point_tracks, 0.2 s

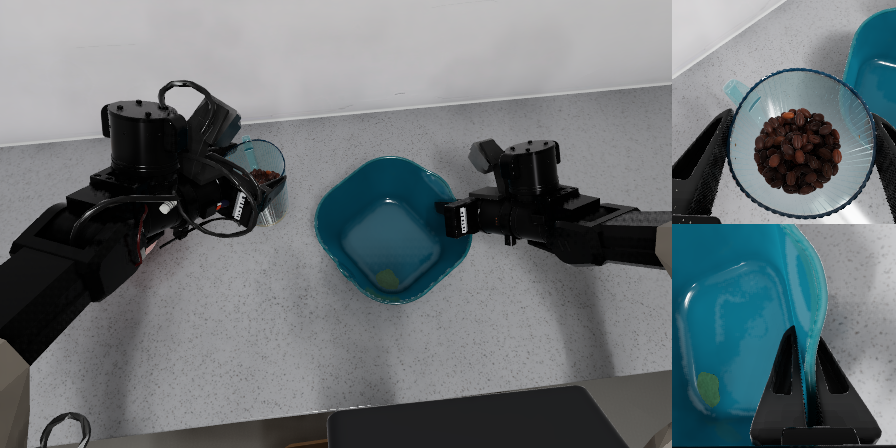R 172 -29 701, -55 -14 82, 82 -27 50, 7. L -106 -76 563, 48 -37 79, 81 53 -24, 84. Camera 728, 0 -40 -92
0: (506.3, 215.3, 0.602)
1: (435.7, 208.5, 0.694)
2: (447.5, 204.2, 0.708)
10: (185.2, 195.4, 0.468)
11: (286.0, 186.0, 0.551)
12: (225.0, 146.3, 0.576)

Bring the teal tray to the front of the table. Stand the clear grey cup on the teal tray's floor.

0: (487.2, 213.9, 0.610)
1: (417.6, 214.8, 0.698)
2: (425.2, 210.2, 0.710)
10: (207.9, 222.2, 0.450)
11: (298.8, 194.9, 0.539)
12: (235.5, 165.5, 0.556)
